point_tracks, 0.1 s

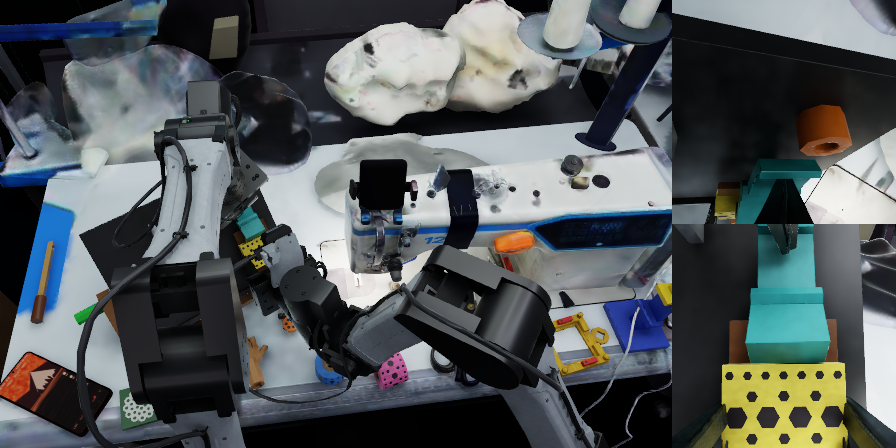R -117 48 877, -54 -55 64, 83 -45 32, 54. L -150 -31 844, 3 24 97, 71 -68 15, 0. Camera 820, 0 -58 -81
0: (300.4, 301.6, 0.800)
1: (242.3, 264.9, 0.865)
2: (282.8, 243.4, 0.889)
10: (221.0, 178.7, 0.727)
11: (243.7, 199.4, 0.845)
12: (234.1, 208.2, 0.842)

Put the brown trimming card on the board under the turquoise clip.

0: (300.4, 301.4, 0.800)
1: (245.7, 262.9, 0.867)
2: (279.2, 245.0, 0.887)
